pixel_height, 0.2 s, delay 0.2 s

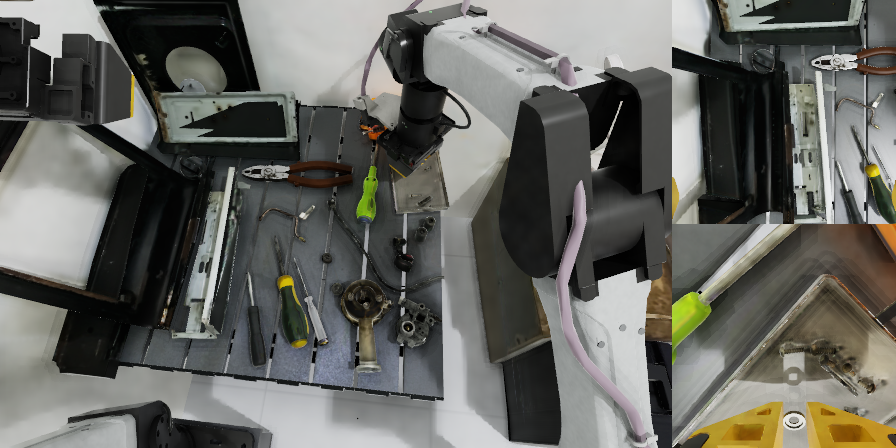R 91 527 383, -1 100 3, 72 -2 69, 9. L -253 236 254, 3 88 48, 100 1 -8, 94. Camera 558, -5 88 46, 100 6 0

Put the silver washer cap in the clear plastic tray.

R410171018496500499496 L061099322
